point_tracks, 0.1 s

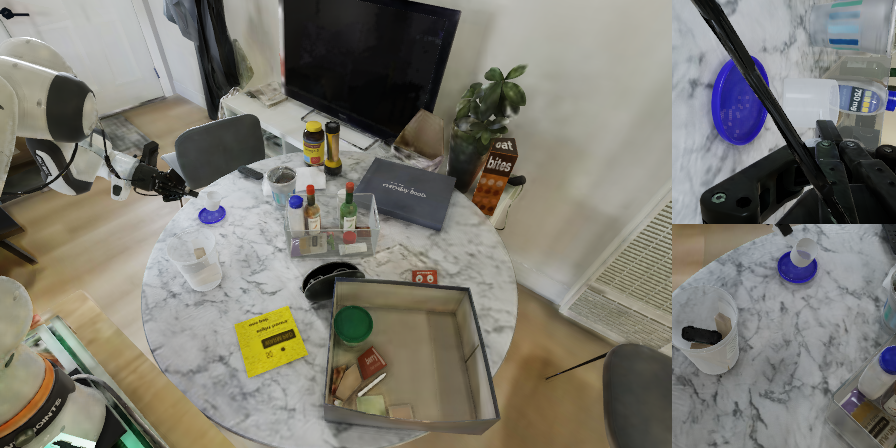R -434 -90 997, 90 34 29, 44 -60 -67, 1. Camera 736, 1 -71 -70
0: (152.1, 179.9, 0.963)
1: (193.3, 196.9, 1.004)
2: (194.3, 192.3, 0.990)

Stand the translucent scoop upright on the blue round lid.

0: (152.1, 182.9, 0.975)
1: (192.8, 199.1, 1.014)
2: (193.7, 194.6, 1.001)
